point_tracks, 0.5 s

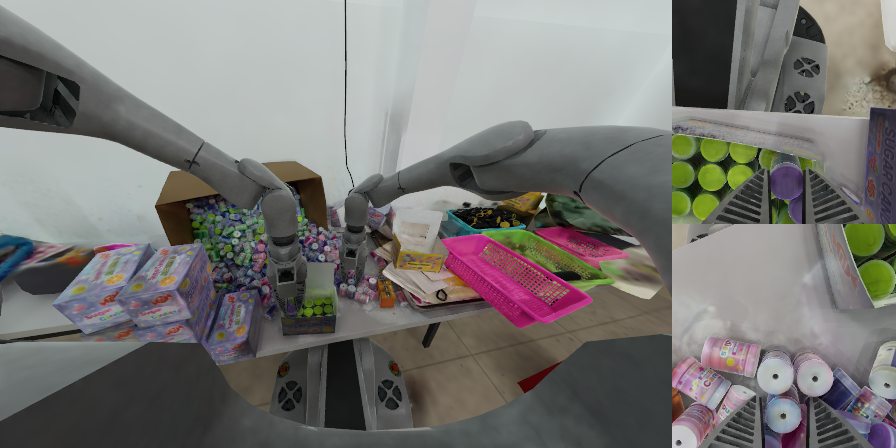R 58 223 726, -2 87 50, -98 -12 17, 37. L -131 247 555, -3 88 48, -97 9 -24, 27. Base. Camera 603, 0 -86 -50
0: (352.8, 257.7, 0.666)
1: (358.2, 283.1, 0.721)
2: (343.7, 280.6, 0.731)
10: (288.2, 277.6, 0.498)
11: (283.6, 309.4, 0.549)
12: (299.8, 306.3, 0.560)
base: (0.000, 0.000, 0.000)

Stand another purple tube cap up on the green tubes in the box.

0: (352.9, 258.0, 0.667)
1: (358.4, 283.5, 0.721)
2: (343.6, 280.9, 0.732)
10: (287.7, 279.0, 0.501)
11: (283.6, 310.4, 0.553)
12: (298.9, 307.4, 0.564)
